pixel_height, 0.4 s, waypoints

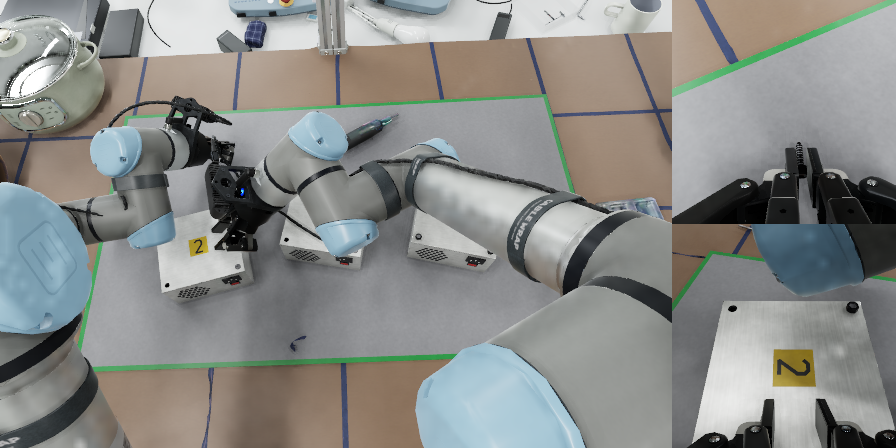R -241 718 298, -65 74 -18, -26 0 96, 32. L -272 783 538, 30 78 55, 89 -3 -46, 10. Camera 815, -4 91 41, 100 4 0

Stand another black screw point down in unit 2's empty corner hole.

R221237096500500500501 L197165120462461462490
